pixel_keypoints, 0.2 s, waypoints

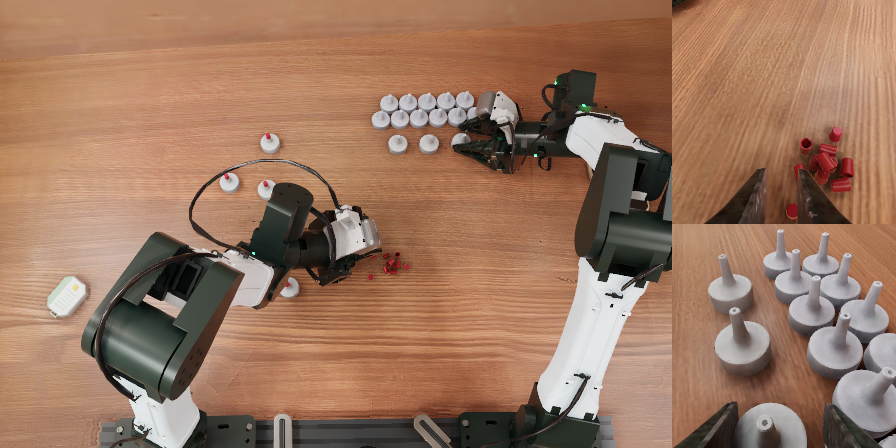R 218 -148 990, -84 -10 54, 31 -90 32, 42. L 57 35 908, 85 -2 52, 21 93 -30, 17. Camera 911, -3 -32 -95

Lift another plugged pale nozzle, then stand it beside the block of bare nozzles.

R706352457628369465637323458 L449527468522534470516505468
